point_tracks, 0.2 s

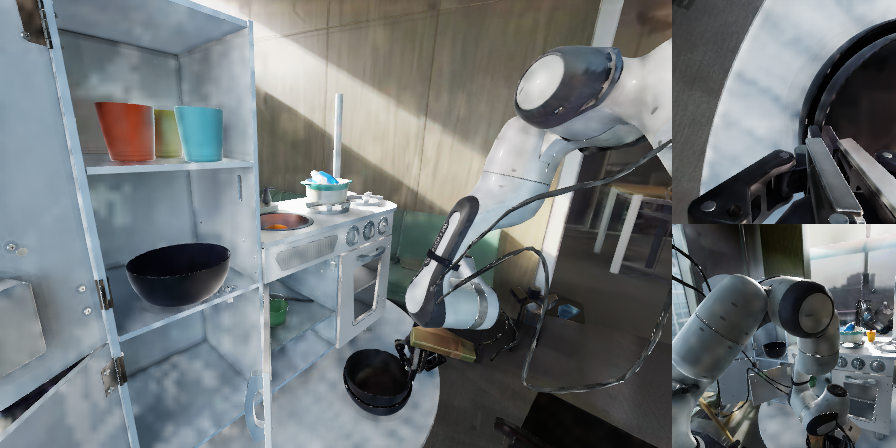R 192 385 747, -23 94 26, -97 -25 7, 5. Camera 643, 4 -96 -27
0: (425.7, 335.5, 0.716)
1: (416.2, 376.4, 0.746)
2: (406.4, 373.6, 0.748)

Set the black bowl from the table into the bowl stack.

0: (425.1, 338.2, 0.719)
1: (414.7, 377.9, 0.752)
2: (407.1, 375.7, 0.754)
